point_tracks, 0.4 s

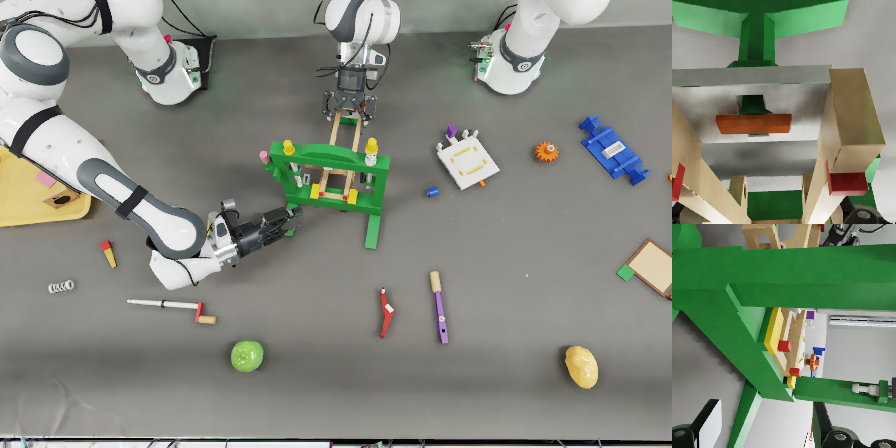R -98 -18 1018, 85 -38 37, 19 -43 -88, 60. L 29 -258 1121, -9 90 43, 98 14 -10, 77. Camera 1061, -4 -32 -95
0: (253.7, 235.7, 0.974)
1: (295.9, 223.9, 1.053)
2: (299.1, 209.8, 0.983)
10: (351.1, 86.3, 1.070)
11: (363.9, 133.5, 1.116)
12: (329.4, 129.2, 1.126)

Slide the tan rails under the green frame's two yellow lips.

0: (253.7, 235.8, 0.974)
1: (295.8, 223.9, 1.054)
2: (299.1, 209.7, 0.983)
10: (350.0, 89.6, 1.070)
11: (355.9, 135.9, 1.116)
12: (335.4, 133.5, 1.122)
